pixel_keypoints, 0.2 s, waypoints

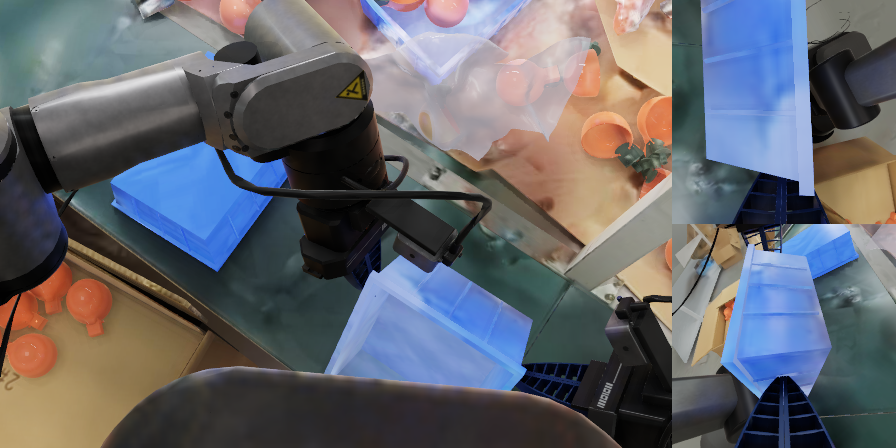R 186 156 739, -81 -9 58, 53 -53 66, 0. L 33 63 764, 20 70 69, -56 66 -50, 0. Camera 932, 0 -30 -95

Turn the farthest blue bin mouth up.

R809750504682717504689698504 L521456502540587504550567503
